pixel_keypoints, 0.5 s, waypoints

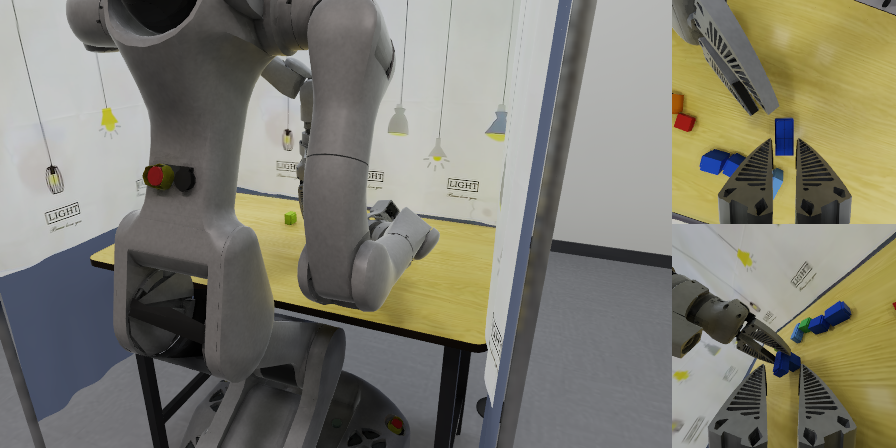R -15 7 1203, -45 -9 89, 60 71 37, 60. L -53 -11 1277, 0 93 36, -100 -2 4, 43. Camera 529, 0 -93 -38

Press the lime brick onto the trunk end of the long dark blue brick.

R517511500484486499505521501 L480405505466470500491468515
